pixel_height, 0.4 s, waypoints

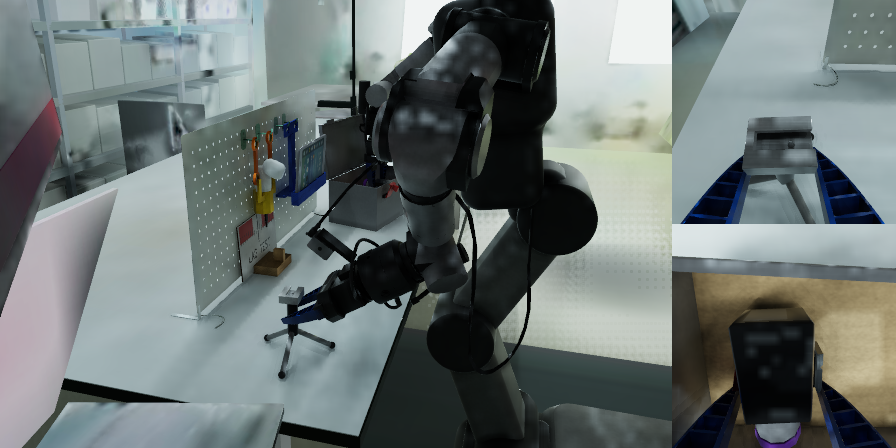R 124 500 1718, 0 100 0, -45 0 -89, 63. L -75 489 890, -84 50 19, 22 0 98, 49. Camera 575, 0 34 94, 100 0 0

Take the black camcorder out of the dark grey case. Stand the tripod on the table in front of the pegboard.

R377186075500500499444 L294313086501500499451
